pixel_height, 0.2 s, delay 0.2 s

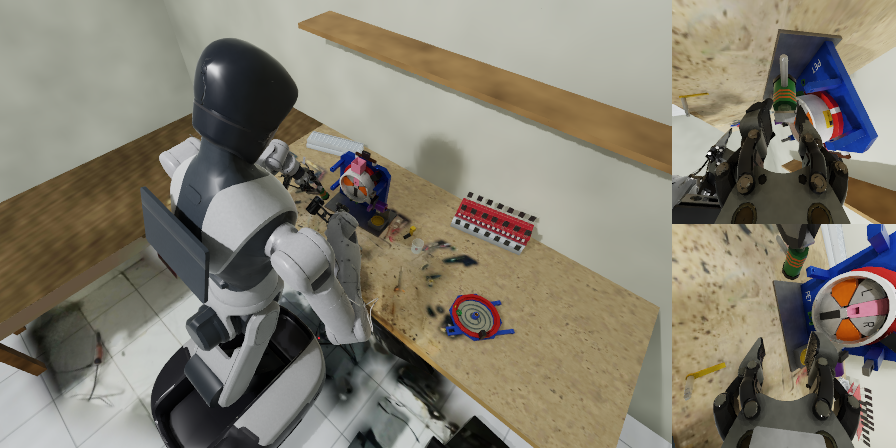R 6 1009 883, -8 59 80, 61 -61 51, 59. L -77 1009 1027, 61 79 6, 29 -29 91, 28. Camera 1164, 0 77 63, 100 0 0

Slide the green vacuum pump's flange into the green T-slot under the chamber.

R337213156500500500499 L322195164512533493472
